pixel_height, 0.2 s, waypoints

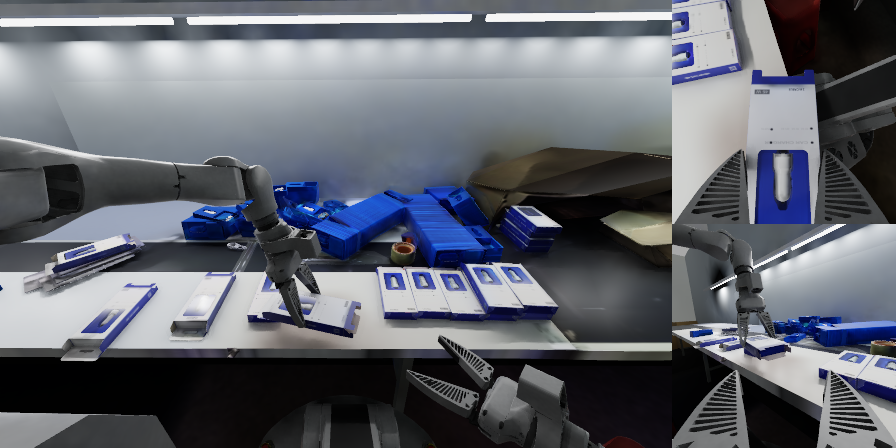R 184 496 360, -68 9 72, 73 5 68, 111. L -72 505 510, 33 94 -9, -27 0 -96, 98. Base. Camera 593, 0 47 89, 100 1 0

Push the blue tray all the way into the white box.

R423368084500500500497 L319310085500516500498 B499500500
